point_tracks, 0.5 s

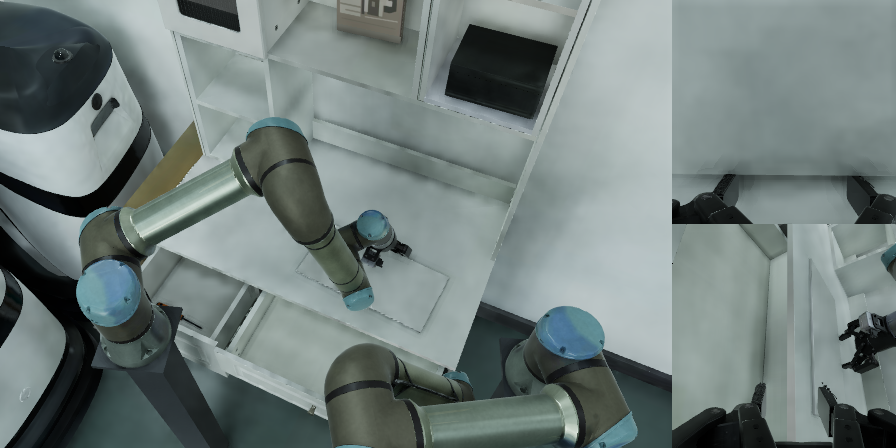R 153 390 1466, -15 -43 89, 22 -89 -40, 45. L 158 65 1770, 22 21 95, -87 -40 29, 88. Camera 1482, 0 -58 -81
0: (410.8, 417.4, 1.359)
1: (394.8, 392.6, 1.478)
2: (401.8, 371.7, 1.453)
10: (383.3, 238.6, 1.655)
11: (373.1, 238.6, 1.785)
12: (405.5, 253.5, 1.754)

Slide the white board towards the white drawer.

0: (410.8, 417.5, 1.359)
1: (394.7, 392.7, 1.479)
2: (401.9, 371.6, 1.452)
10: (378.5, 246.2, 1.641)
11: (368.0, 245.9, 1.770)
12: (400.8, 260.6, 1.740)
